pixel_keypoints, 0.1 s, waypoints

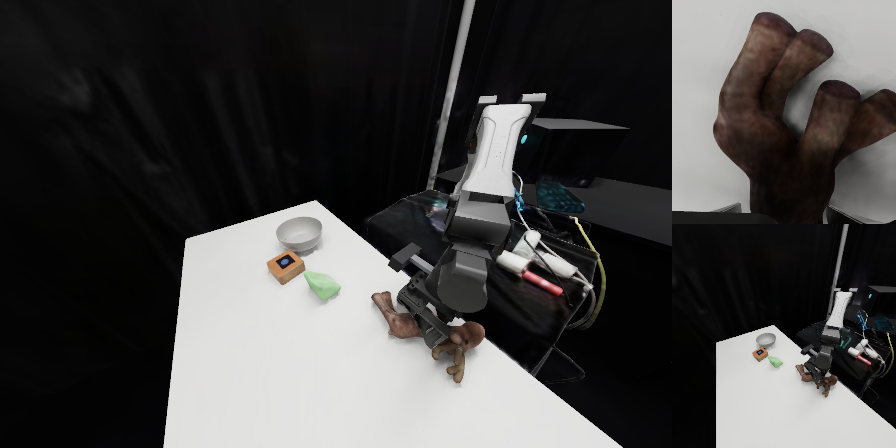R 214 225 394, -20 82 53, 72 -25 65, 73. Camera 458, -5 -83 -55

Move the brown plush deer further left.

R629606540589677544605637536
